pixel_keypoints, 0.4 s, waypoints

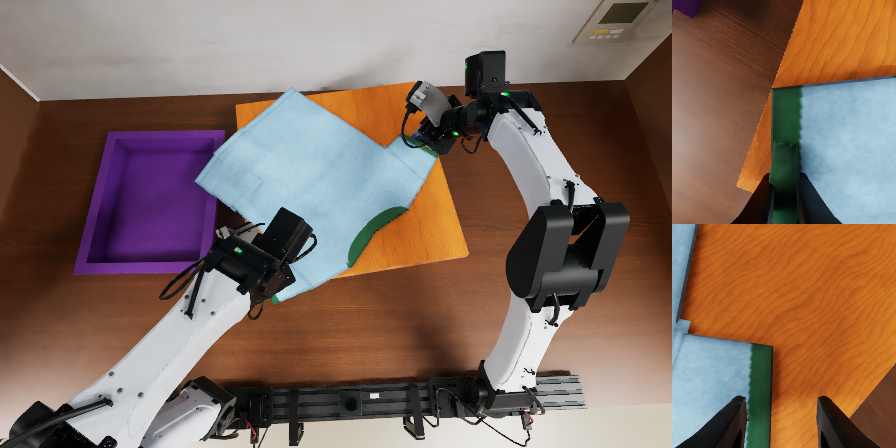R 182 -200 779, -42 -10 90, 57 -80 17, 36. L -141 105 683, -20 17 97, 86 -45 26, 11. Camera 794, 0 -36 -93

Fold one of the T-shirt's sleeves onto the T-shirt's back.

R618365535573392530586365532 L427582519431583512421590515
